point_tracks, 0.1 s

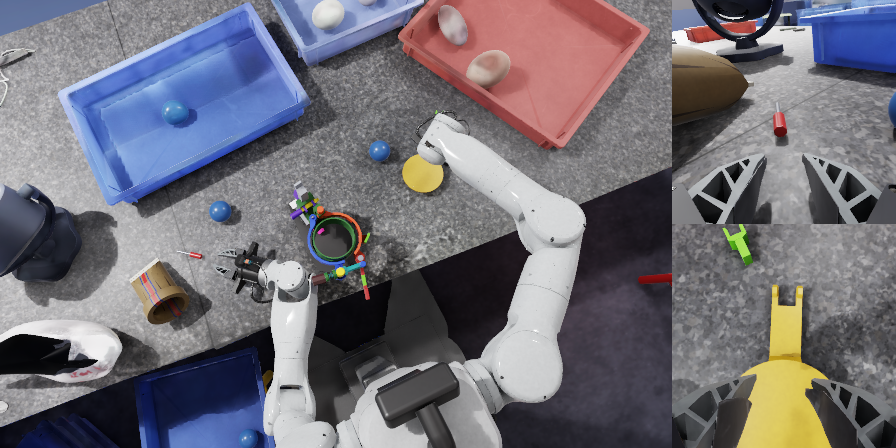R 281 -197 1264, 17 -2 99, 82 55 -13, 42. L -331 104 1240, -89 -18 41, 33 -89 33, 27. Camera 1257, 0 -24 -97
0: (435.4, 150.0, 1.145)
1: (423.9, 150.5, 1.268)
2: (442.2, 161.9, 1.260)
10: (254.1, 270.0, 1.190)
11: (223.0, 253.3, 1.247)
12: (216.3, 268.3, 1.232)

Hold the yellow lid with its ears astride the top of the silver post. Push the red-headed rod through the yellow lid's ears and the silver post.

0: (435.4, 150.0, 1.145)
1: (424.0, 150.5, 1.268)
2: (442.1, 161.9, 1.260)
10: (253.0, 269.4, 1.194)
11: (221.7, 253.8, 1.251)
12: (215.4, 268.7, 1.236)
